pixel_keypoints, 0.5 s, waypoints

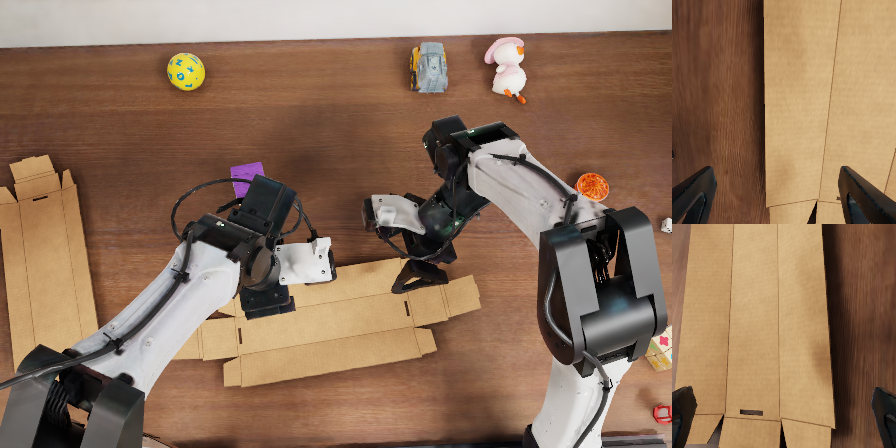R 84 54 858, -55 60 58, -14 -76 64, 99. L -92 81 852, 11 22 97, 18 95 -24, 71. Camera 896, 0 -37 -93

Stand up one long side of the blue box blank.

R609490503565615496546517502 L419568508443634505434541508
